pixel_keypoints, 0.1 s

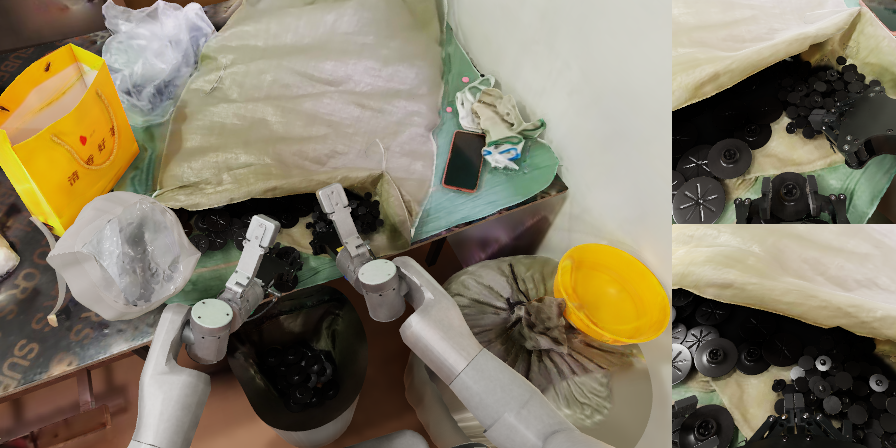R -28 9 959, -40 -38 83, 88 -41 23, 1. L -100 58 930, 35 -41 84, 90 39 -19, 35. Camera 876, 0 -50 -87

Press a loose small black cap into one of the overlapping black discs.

R510548507481511507489507506 L422590511462550511441536510
